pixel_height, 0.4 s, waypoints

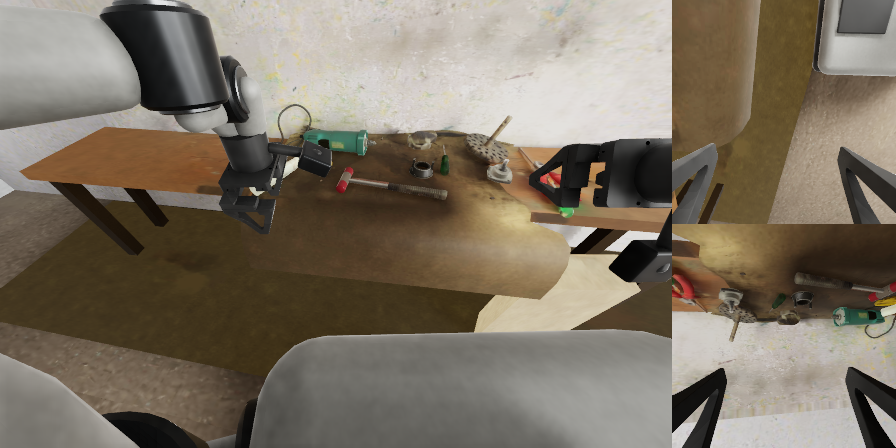R 309 194 263, -2 62 79, -100 -2 -1, 89. L -121 258 292, 0 100 3, 0 3 -100, 89. Base. Camera 411, -2 72 70, 100 3 0

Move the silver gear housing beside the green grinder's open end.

L269208153 B521498509
